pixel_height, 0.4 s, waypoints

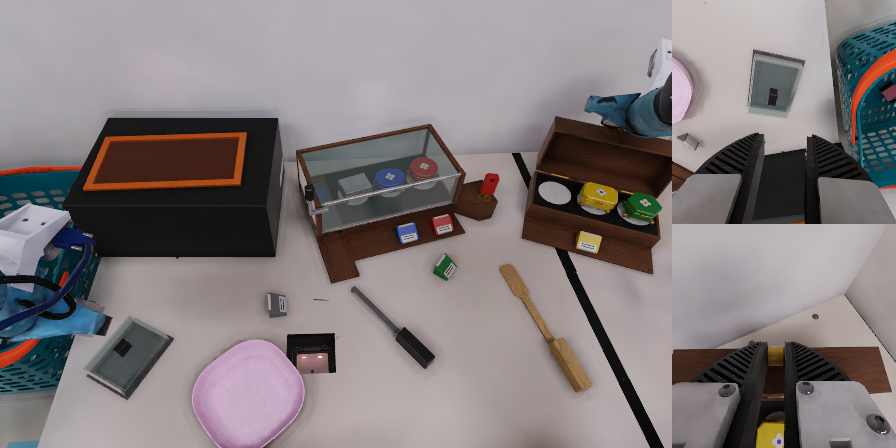R 483 460 589, 27 69 68, 93 -1 -36, 14. L -305 472 239, 4 94 34, -97 -4 22, 35. Camera 752, 0 77 63, 100 0 0

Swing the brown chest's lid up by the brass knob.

R625122290501500500486 L078319280501500499501
